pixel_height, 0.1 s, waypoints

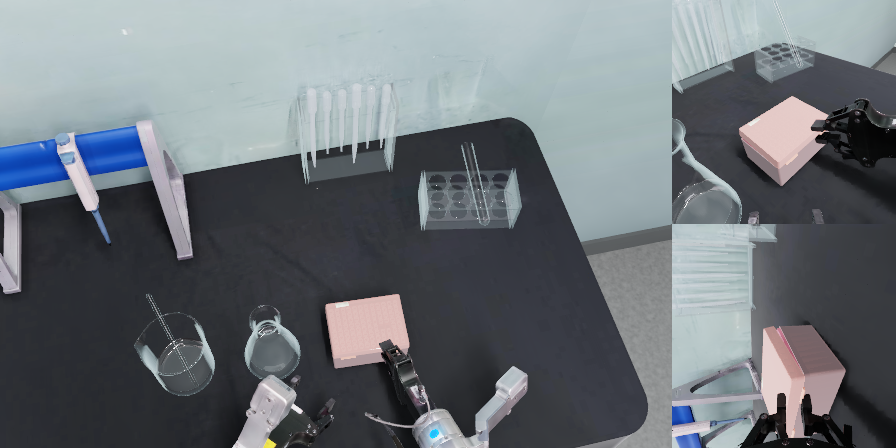R 79 1042 357, -36 39 85, 15 92 -36, 14. L -38 1045 293, 49 49 72, 83 0 -57, 52. Camera 1103, 0 88 48, 100 0 0

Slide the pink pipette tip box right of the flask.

R394360059500500499486 L318394054500499499502
